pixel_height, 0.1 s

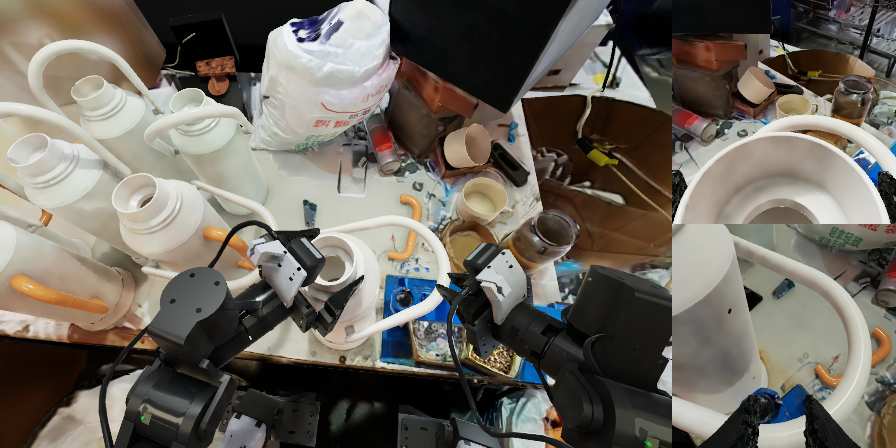R 137 452 117, -54 56 63, 77 1 64, 24. L -27 406 146, 74 25 63, 65 -1 -76, 93. Camera 781, -5 90 44, 100 6 0

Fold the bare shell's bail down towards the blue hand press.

R449285329500500500501 L330258386496499501501
